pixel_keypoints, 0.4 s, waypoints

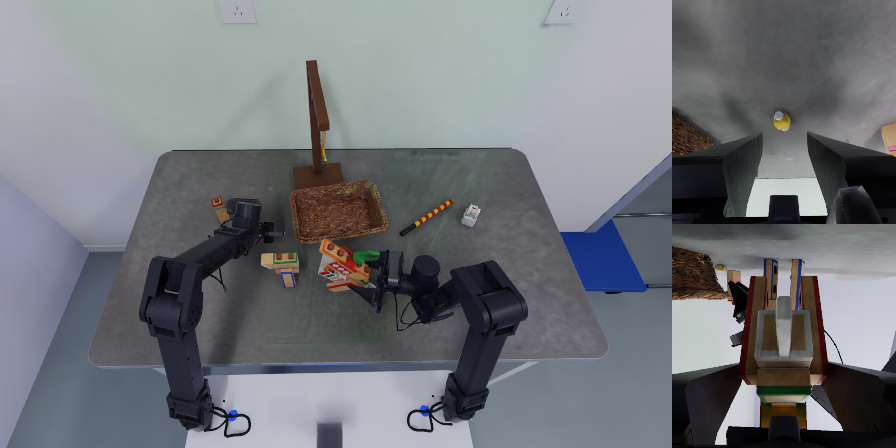R 46 135 926, -98 -16 14, -21 84 -50, 63. L -231 19 1078, 3 -9 100, -100 -5 2, 34. Camera 955, 1 -56 -83

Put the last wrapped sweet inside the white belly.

R563588500519565489516587511 L419514538422506534435507534
